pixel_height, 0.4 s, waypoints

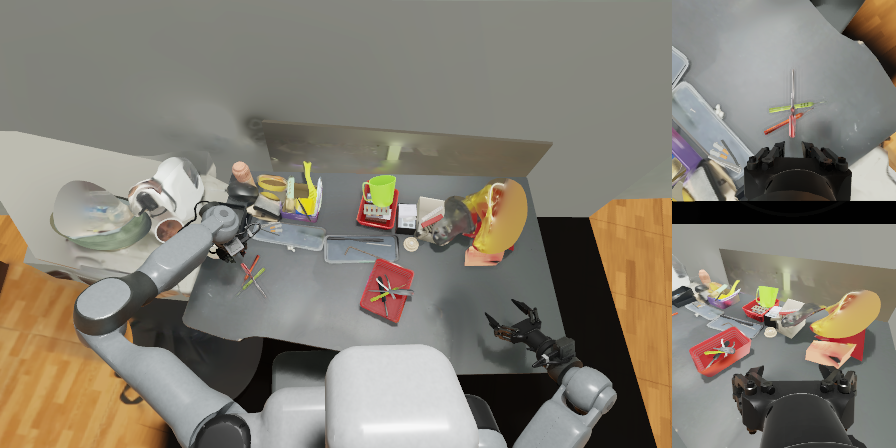R 470 1190 264, -34 59 73, 91 0 42, 89. L -301 1293 444, 0 100 0, -78 0 -62, 30. Camera 1386, 1 92 40, 100 -1 0

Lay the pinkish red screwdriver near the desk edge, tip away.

L244266009500500501499
